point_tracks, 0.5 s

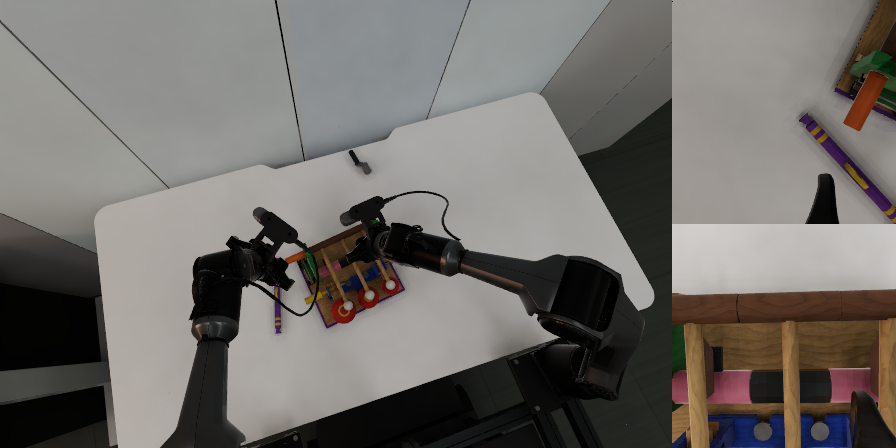R 79 45 819, -12 5 99, 90 -41 13, 31. L -131 73 740, 13 3 99, 80 58 -12, 37. Camera 916, 0 -31 -95
0: (384.8, 244.2, 0.700)
1: (361.1, 248.3, 0.816)
2: (381.0, 239.1, 0.822)
10: (251.0, 264.4, 0.621)
11: (283.0, 268.1, 0.737)
12: (261.4, 251.6, 0.744)

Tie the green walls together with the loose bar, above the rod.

0: (384.8, 244.2, 0.700)
1: (361.0, 248.4, 0.816)
2: (381.1, 239.0, 0.822)
10: (259.2, 285.3, 0.680)
11: (285.7, 275.2, 0.799)
12: (261.2, 267.7, 0.800)
